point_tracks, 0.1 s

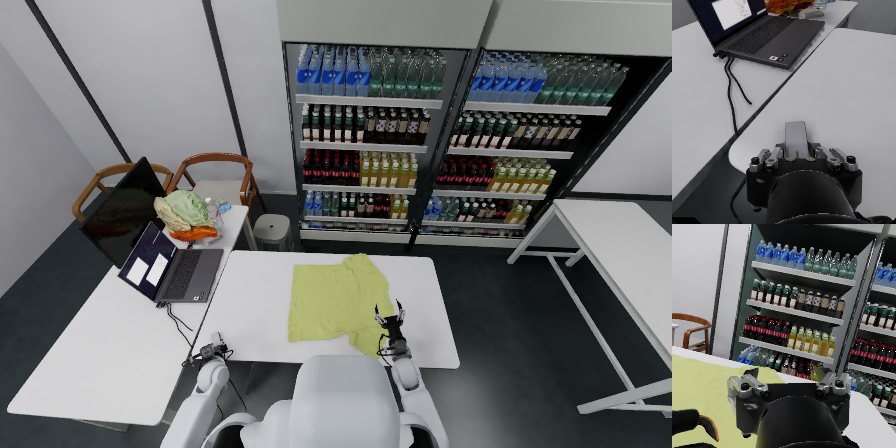R 219 337 1197, -10 -65 75, 97 -22 -6, 87. L -526 521 1215, -34 2 94, 89 -32 33, 35. Camera 1272, 3 -68 -73
0: (393.3, 327.1, 1.107)
1: (374.2, 303.8, 1.200)
2: (398.3, 298.8, 1.193)
10: (215.1, 353.4, 1.102)
11: (223.4, 339.1, 1.224)
12: (210.6, 344.8, 1.206)

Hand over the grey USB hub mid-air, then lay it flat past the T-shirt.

0: (388.6, 326.1, 1.100)
1: (369.4, 303.2, 1.194)
2: (393.6, 298.5, 1.192)
10: (215.2, 351.5, 1.083)
11: (219.5, 338.8, 1.199)
12: (214.7, 340.9, 1.192)
